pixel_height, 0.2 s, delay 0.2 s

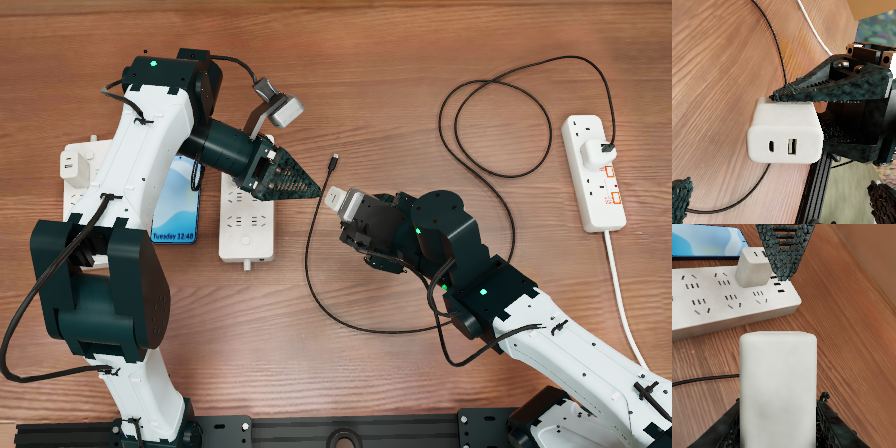R 34 745 255, -62 51 59, 44 -40 81, 27. L -40 706 278, 84 50 -21, 32 -77 -55, 78. Camera 905, 0 95 30, 100 0 0

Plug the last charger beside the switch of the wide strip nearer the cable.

R359210160500500500473 L324192186500501500501
